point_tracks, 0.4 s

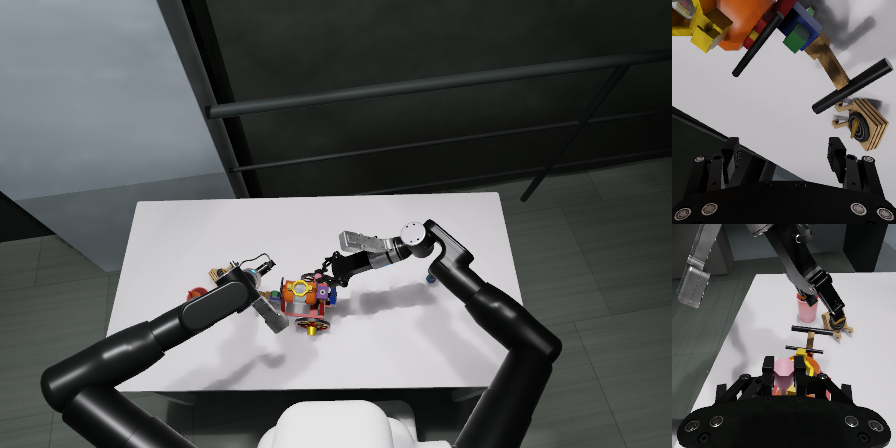R -37 129 1078, -89 34 29, -15 -83 53, 15. L -207 131 1149, -2 0 100, -81 59 -2, 66. Camera 1277, 0 -46 -89
0: (365.1, 260.5, 1.043)
1: (322.1, 282.2, 1.069)
2: (320.3, 269.6, 1.088)
10: (250.0, 279.1, 1.029)
11: (245.0, 282.9, 1.148)
12: (271.2, 263.9, 1.150)

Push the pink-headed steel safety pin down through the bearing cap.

0: (365.0, 261.0, 1.064)
1: (325.9, 284.2, 1.099)
2: (323.8, 277.1, 1.108)
10: (246.4, 273.2, 1.051)
11: (239.4, 285.5, 1.163)
12: (260.0, 259.9, 1.176)
